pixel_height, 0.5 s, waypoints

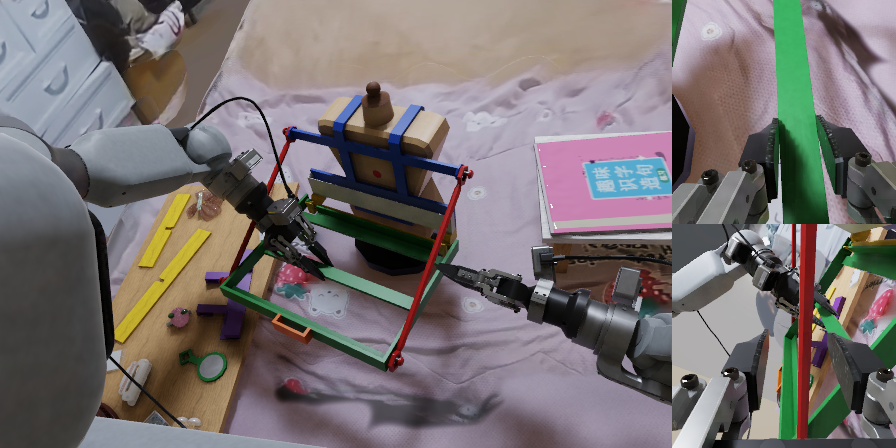R 26 644 448, -86 0 51, 21 91 35, 41. L -182 727 542, 56 70 -44, -52 -11 -84, 24. Camera 860, -16 74 66, 98 22 0

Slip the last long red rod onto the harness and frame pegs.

R459274216500500500501 L325272127505500498476
